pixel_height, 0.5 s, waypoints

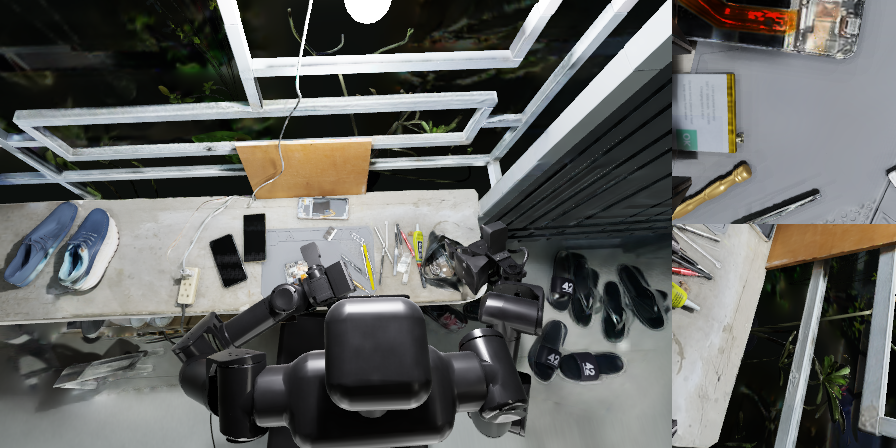R 352 1032 319, -30 57 77, 93 0 37, 105. L -15 1192 174, 12 99 7, 92 -14 36, 87. Camera 1216, 0 95 32, 100 0 0

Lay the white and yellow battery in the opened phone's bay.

L332292018492501515493
